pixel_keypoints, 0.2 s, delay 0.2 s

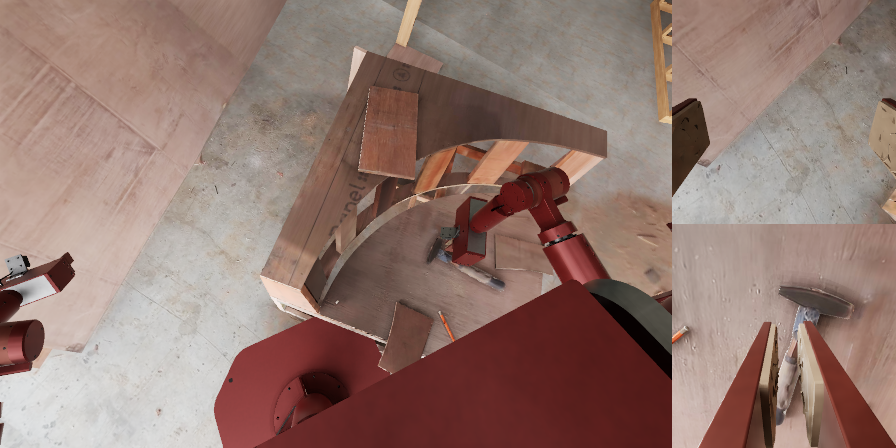R 301 57 838, -9 38 92, 22 -89 39, 8. L -622 91 687, -34 -29 89, 90 -36 23, 74. Base. Head -25 68. Camera 693, 9 -38 -92

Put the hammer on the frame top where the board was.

R639515548617550538620526546 L182603500237550500188576500 E500500
